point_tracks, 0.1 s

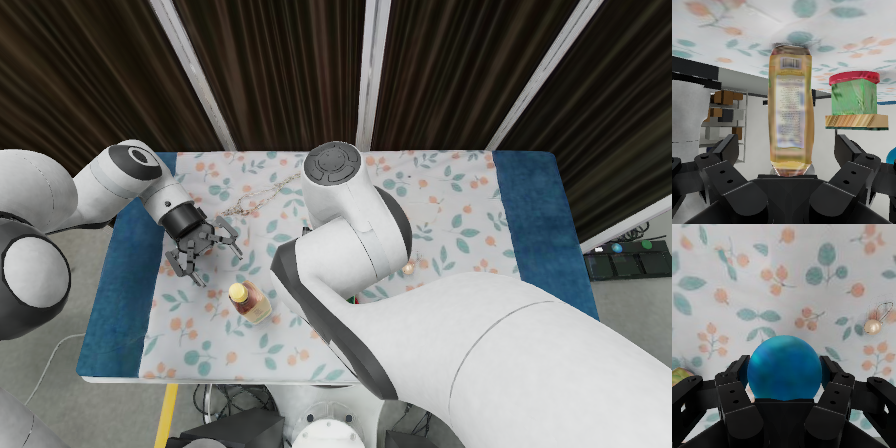R 11 52 731, 5 38 92, 100 2 -6, 61. L -243 99 771, 62 78 -3, 76 -60 26, 85. Camera 864, -3 -39 -92
0: (339.0, 227.6, 0.620)
1: (321.5, 249.2, 0.734)
2: (361.4, 250.2, 0.729)
10: (187.2, 226.5, 0.774)
11: (242.3, 255.2, 0.785)
12: (200.8, 286.4, 0.758)

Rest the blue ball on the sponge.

0: (338.4, 252.7, 0.592)
1: (329.3, 271.8, 0.704)
2: (350.3, 272.1, 0.702)
10: (178.3, 220.7, 0.767)
11: (233.9, 249.5, 0.775)
12: (191.5, 280.9, 0.746)
